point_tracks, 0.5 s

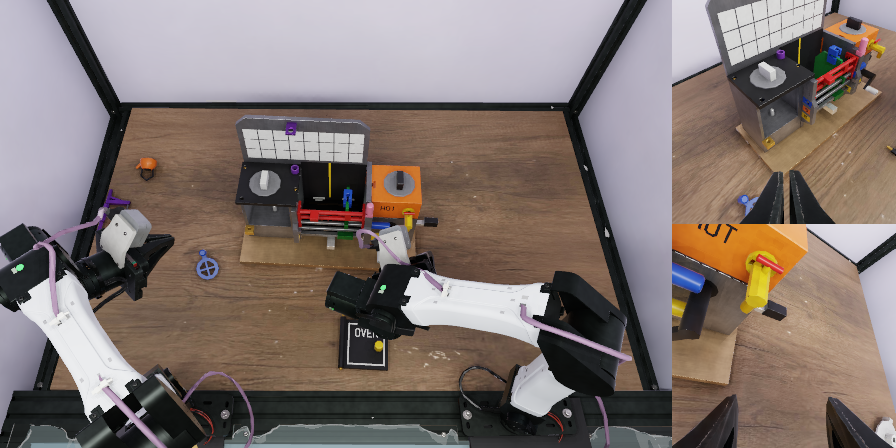R 146 65 924, 39 -42 82, 81 -27 -52, 44. L -268 29 810, 65 -37 67, 72 60 -36, 2. Camera 979, 1 -51 -86
0: (398.3, 296.3, 0.825)
1: (401.9, 264.5, 0.940)
2: (433.5, 256.2, 0.907)
10: (92.9, 275.7, 0.730)
11: (170.3, 246.5, 0.806)
12: (161.8, 237.8, 0.814)

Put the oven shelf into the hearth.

0: (486.0, 299.4, 0.805)
1: (484.5, 304.3, 0.922)
2: (521.3, 302.8, 0.891)
10: (92.8, 275.7, 0.730)
11: (170.1, 246.4, 0.806)
12: (161.8, 237.9, 0.814)
